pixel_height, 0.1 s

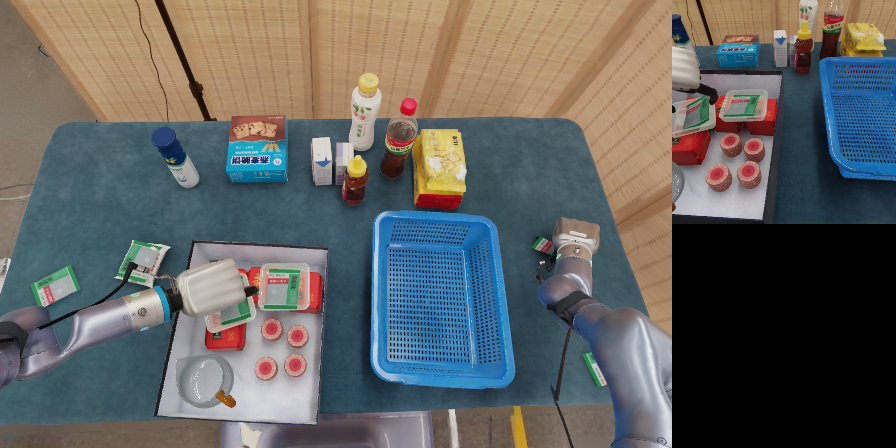R 517 827 312, -10 99 0, 40 4 92, 18, tips -15 92 108, -35 114 132, -34 80 85, -48 80 71, -62 79 58. L -196 742 191, -6 98 16, 96 1 28, 70, tips -6 80 132, 8 138 143, 19 78 94, 34 77 79, 51 79 68. Camera 831, 2 91 42, 100 -2 0

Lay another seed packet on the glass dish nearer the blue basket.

R556251009502500499482t502501495i501495498 L226295091500499500506t500501499m500500500
